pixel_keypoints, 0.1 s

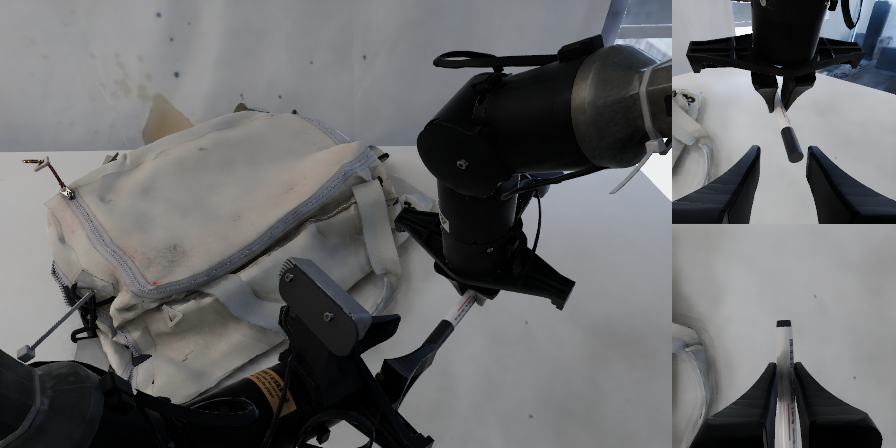R 143 65 472, 23 56 79, 77 39 -50, 12. L 60 104 406, 76 -19 62, 62 49 -62, 36. Camera 449, -1 -78 -63

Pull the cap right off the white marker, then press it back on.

R648478494640578485658594494 L462756513592703518551648509
